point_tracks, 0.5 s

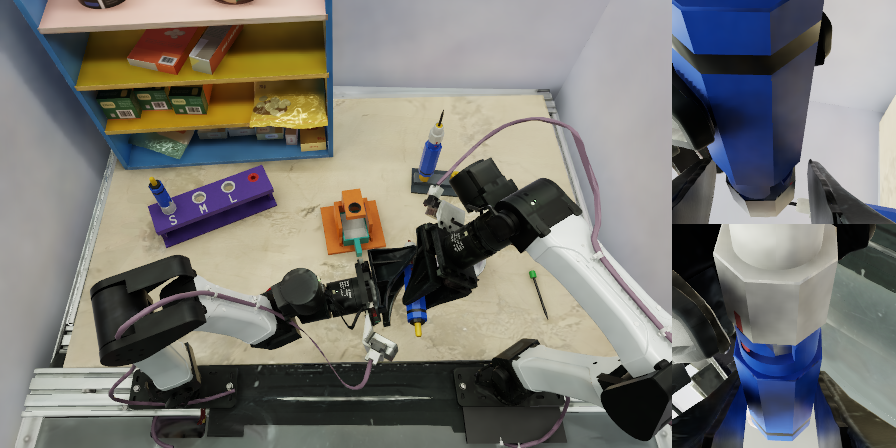R 127 116 749, -62 49 61, 78 32 54, 30. L 124 62 782, 97 -22 -7, 17 51 84, 43. Camera 949, 0 -49 -87
0: (478.0, 264.3, 0.675)
1: (405.5, 293.6, 0.735)
2: (427.5, 301.0, 0.763)
10: (340.2, 277.7, 0.790)
11: (411.8, 270.1, 0.808)
12: (410.3, 253.2, 0.755)

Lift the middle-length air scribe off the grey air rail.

0: (478.0, 264.3, 0.675)
1: (412.3, 295.9, 0.743)
2: (421.0, 298.9, 0.754)
10: (340.2, 277.8, 0.790)
11: (411.3, 264.8, 0.791)
12: (410.8, 259.4, 0.774)
